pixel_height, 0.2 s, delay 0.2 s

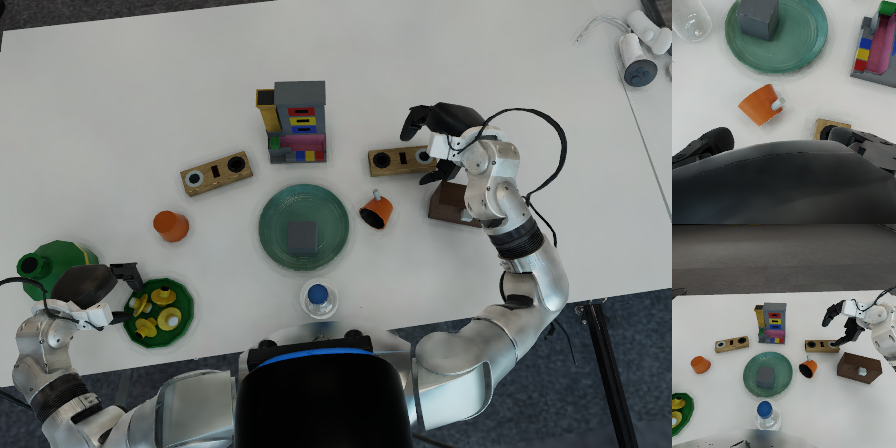R 129 565 284, -55 82 -18, -31 1 95, 71, tips -28 41 122, -28 125 123, -53 48 55. L -370 690 61, 42 88 -23, 23 15 96, 38, tips 26 58 122, 30 113 119, 58 47 55. Camera 725, 0 96 29, 100 0 0

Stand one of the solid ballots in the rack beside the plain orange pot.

R414157159500500500507t500501500i500499500 L133303031500499500495t500499500
